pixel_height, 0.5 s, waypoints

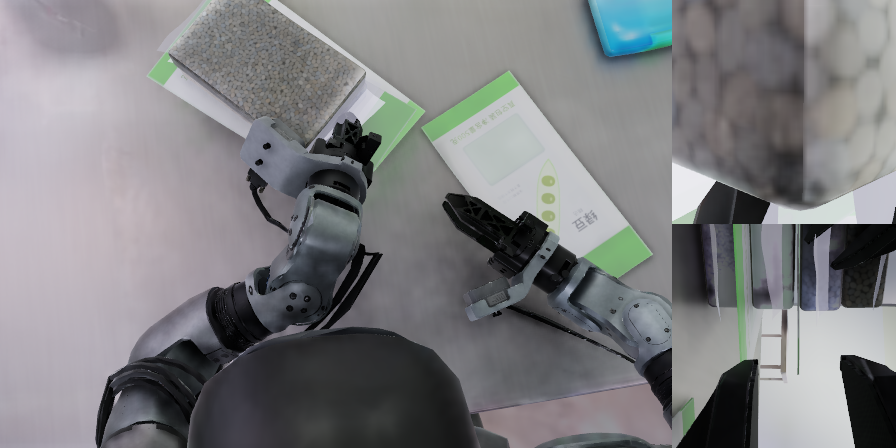R 126 618 151, -81 7 59, -4 -100 5, 25. L 9 596 227, 11 59 80, 42 -76 50, 20. Camera 687, 0 98 20, 100 0 0

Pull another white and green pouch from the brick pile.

R367158067503495503501 L344127092500500500499
